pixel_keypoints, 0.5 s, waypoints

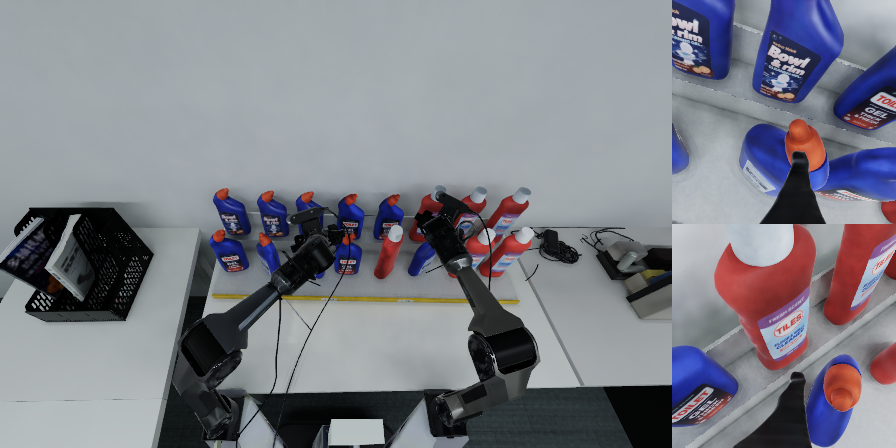R 309 12 844, 36 -1 93, 80 52 -30, 67. L -50 33 810, -6 -15 99, 96 -29 1, 66. Camera 947, 3 -62 -79

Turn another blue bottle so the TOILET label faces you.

R600510515590499512615518511 L482537528494518529462531518
